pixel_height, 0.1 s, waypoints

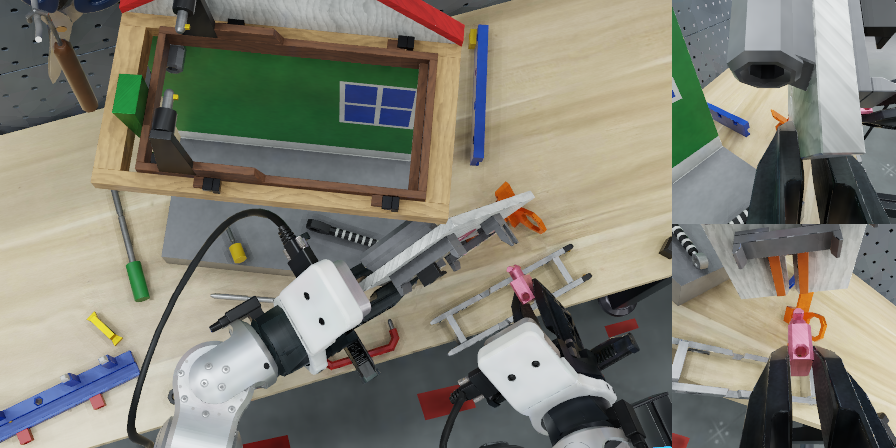R 157 722 136, -18 43 89, 75 -52 40, 12. L 58 680 155, 84 13 53, 53 5 -85, 7. Camera 791, 0 96 26, 100 0 0

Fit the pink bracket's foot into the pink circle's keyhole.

R520300082507495495488 L413264112499500499493
